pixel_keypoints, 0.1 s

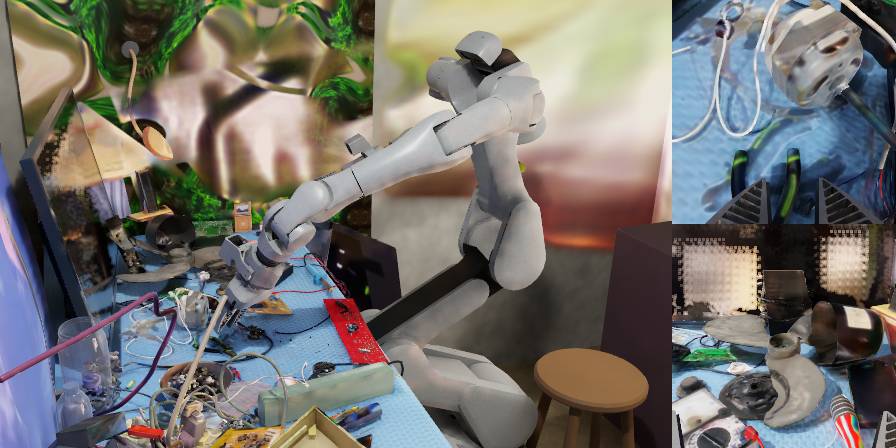R -71 -79 2080, -88 45 -16, -32 -31 90, 119. L -241 216 1633, -45 64 62, 63 -26 73, 28. Camera 817, 0 -94 -34

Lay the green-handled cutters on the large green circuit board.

L409608506397649507379663504
